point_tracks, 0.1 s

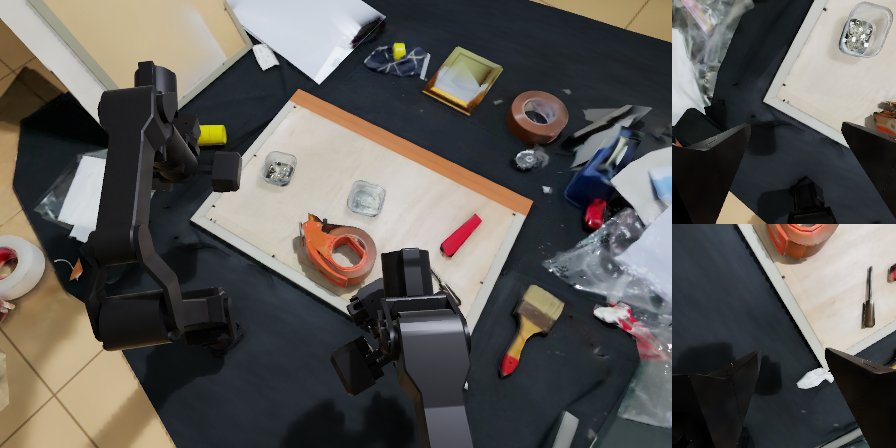R 84 180 650, -3 27 96, 88 -46 15, 60. L -249 -65 754, -1 30 95, 100 3 1, 86. Camera 822, 0 -42 -91
0: (405.7, 341.8, 0.534)
1: (368.3, 355.4, 0.643)
2: (413.5, 329.1, 0.656)
10: (171.0, 156.8, 0.640)
11: (225.0, 188.4, 0.755)
12: (165.0, 186.5, 0.754)

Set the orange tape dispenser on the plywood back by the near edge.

0: (426.8, 375.9, 0.518)
1: (384.4, 381.0, 0.629)
2: (431.5, 354.8, 0.639)
10: (171.0, 156.9, 0.640)
11: (225.0, 188.5, 0.755)
12: (164.9, 186.6, 0.754)
